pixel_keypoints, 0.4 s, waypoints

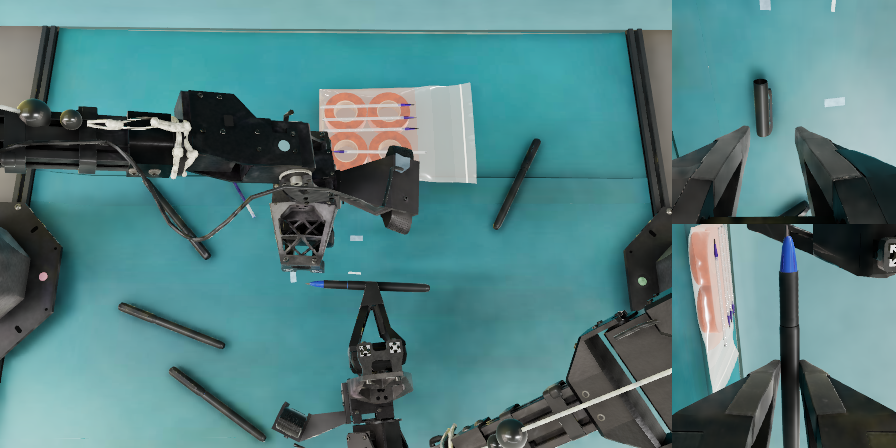R 38 80 705, -11 -95 29, -1 -29 -96, 9. L -29 -3 747, 5 29 95, -5 96 -29, 24. Camera 801, 0 -30 -95

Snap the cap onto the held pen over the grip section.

R547767500533607494534602506 L453457591458530578460477578
